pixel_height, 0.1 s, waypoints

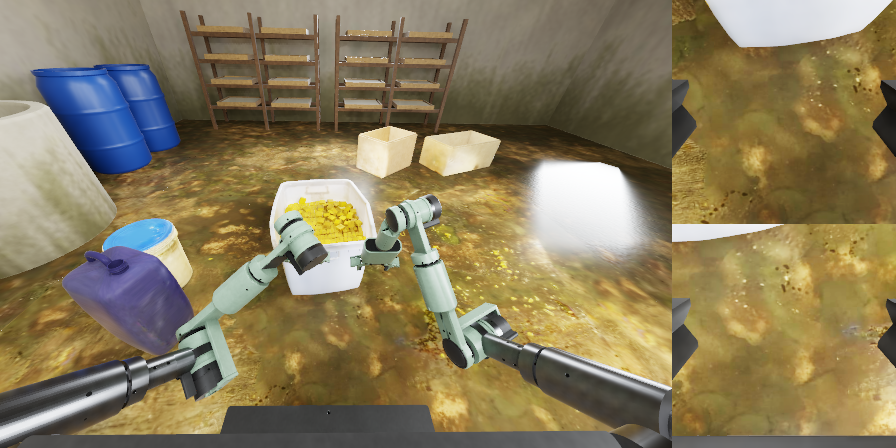R 133 586 522, 1 91 41, 100 -1 0, 75. L -84 553 517, 0 86 51, 100 -1 1, 75. Base. Camera 1097, 1 61 79, 100 -2 0

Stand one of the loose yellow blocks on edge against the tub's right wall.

R372268511501499500500 L307261544500500499500 B501500500
